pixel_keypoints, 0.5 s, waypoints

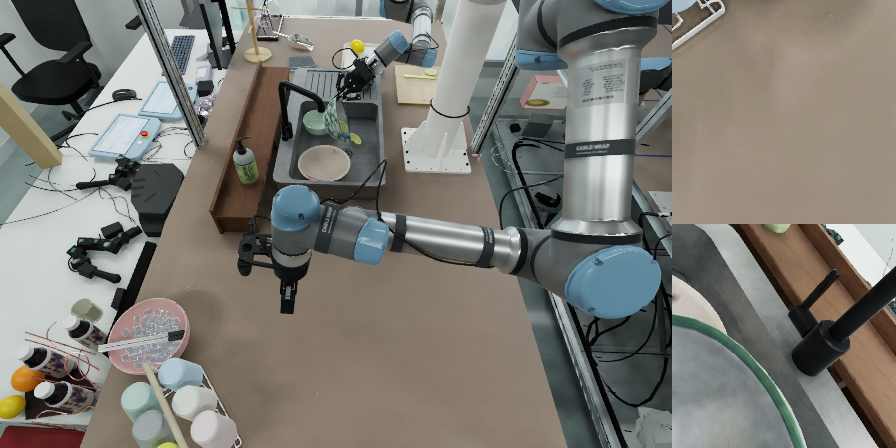R -3 -487 1341, -76 55 34, -62 -77 -13, 7. L -108 152 785, -14 59 80, 0 -80 59, 87. Camera 1003, 1 -58 -81

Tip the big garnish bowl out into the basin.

R530289504504317483502311479
